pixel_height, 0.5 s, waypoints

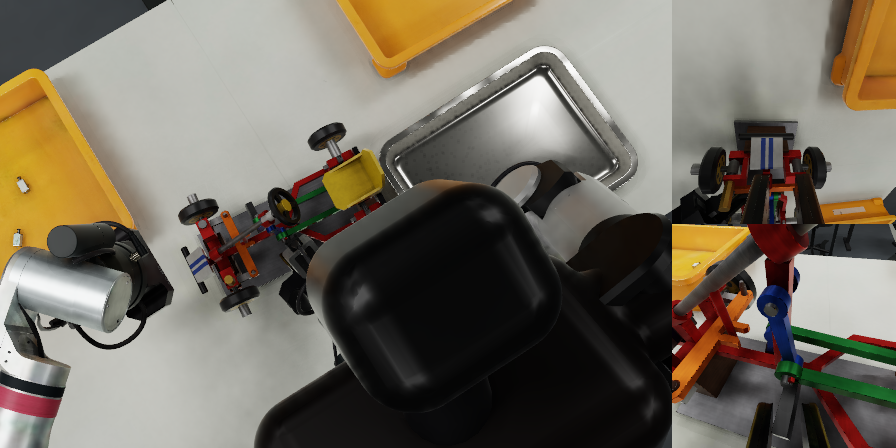R -58 1213 177, -58 50 64, 74 0 67, 20. L -249 1120 142, 16 97 20, -53 -9 85, 18. Camera 1285, 0 98 18, 100 0 0

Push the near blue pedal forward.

R297254071500500500499 L151270165500500500501
